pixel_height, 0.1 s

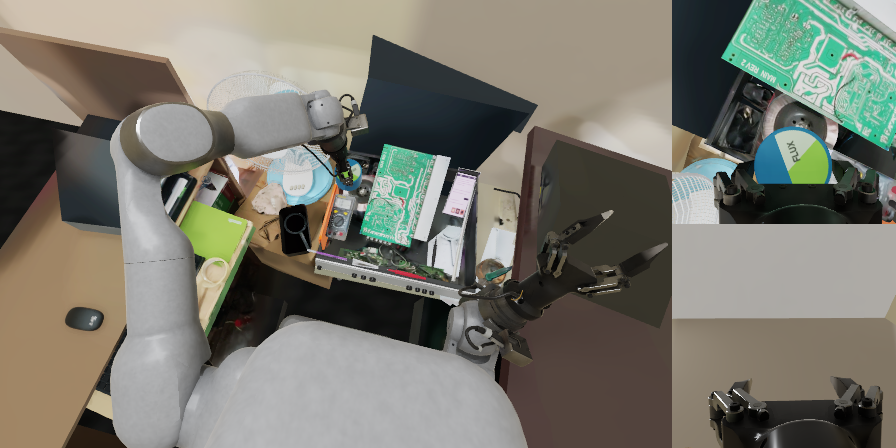R 382 408 151, 42 -84 35, 88 28 -38, 88. L 37 878 508, 24 97 8, 18 4 -98, 81. Camera 1028, 0 93 37, 100 0 0

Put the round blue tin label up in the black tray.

R634231620 L337176156500483493489
